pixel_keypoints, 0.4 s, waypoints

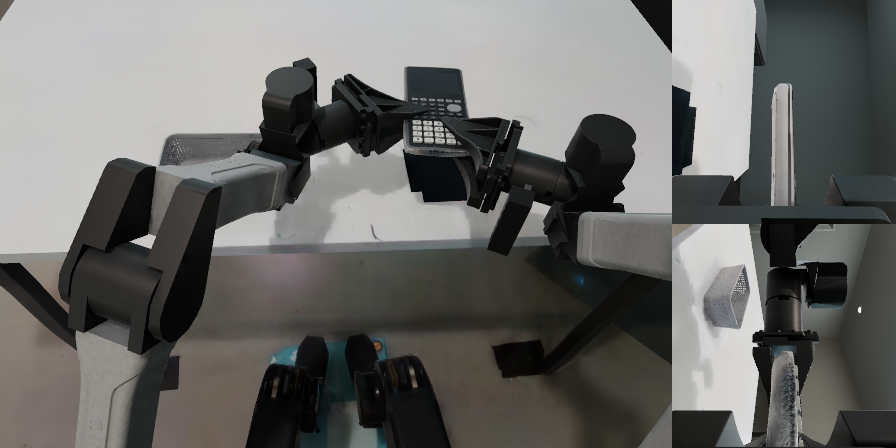R 154 -129 656, -91 -32 25, 1 -62 -78, 20. L 113 -147 669, 87 -38 31, 1 -61 -79, 19. Camera 614, 1 -60 -80

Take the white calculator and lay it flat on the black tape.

R702394498608387519619322474 L506387500581337512579353490
